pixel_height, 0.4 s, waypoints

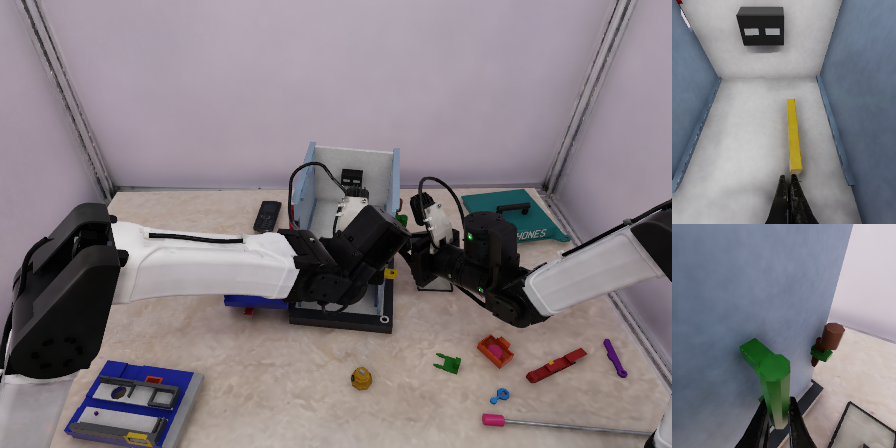R 121 531 575, -62 26 74, 77 2 64, 14. L 33 501 530, 11 49 87, 99 0 -12, 4. Camera 664, 0 65 76, 100 0 0

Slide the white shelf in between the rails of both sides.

R404241134501502499486 L357248163500502500501
